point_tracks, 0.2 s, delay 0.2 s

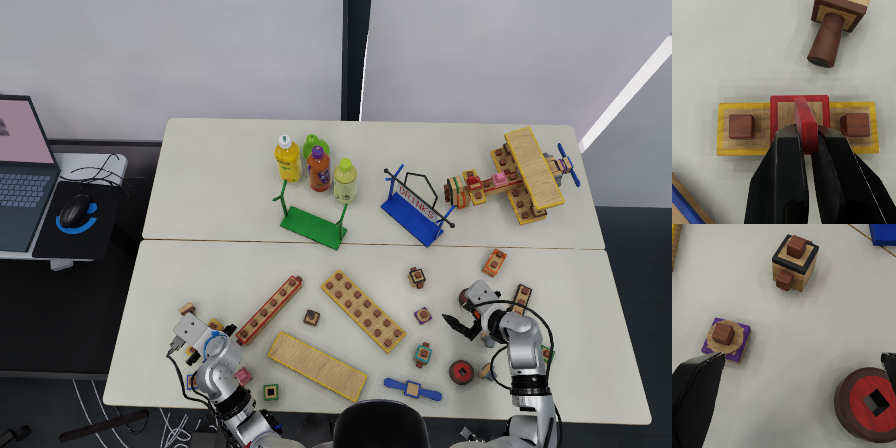R 273 178 991, -52 -19 83, 72 -62 30, 81. L -299 255 993, -51 3 86, 57 -74 36, 6. Camera 1048, -2 -44 -90
0: (502.5, 324.0, 0.891)
1: (443.4, 319.1, 0.975)
2: (472.3, 288.5, 1.006)
10: (218.2, 349.0, 0.890)
11: (206.8, 332.8, 0.998)
12: (199.0, 342.3, 0.989)

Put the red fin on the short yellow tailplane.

0: (502.5, 324.0, 0.891)
1: (443.3, 319.1, 0.976)
2: (472.3, 288.4, 1.006)
10: (218.9, 348.3, 0.892)
11: (207.0, 332.7, 0.999)
12: (200.9, 340.1, 0.992)
